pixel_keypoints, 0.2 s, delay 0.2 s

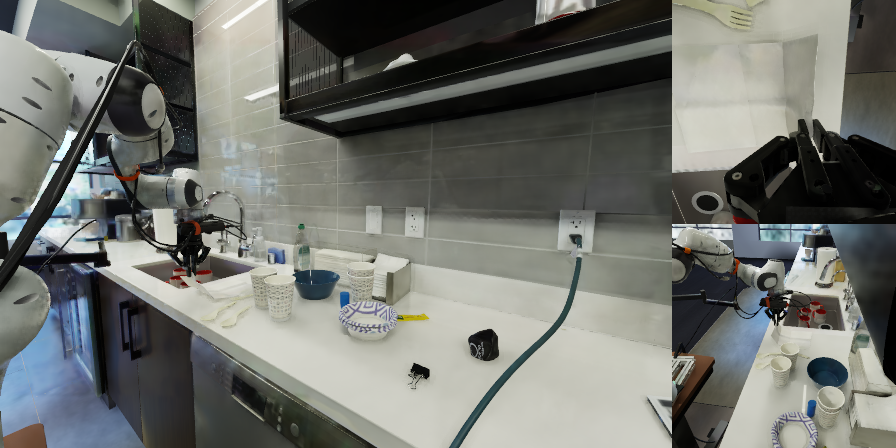R -494 167 876, 0 100 9, -63 7 -78, 9. Camera 347, 0 -99 -10

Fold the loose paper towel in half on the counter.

R357518507362568503356570512
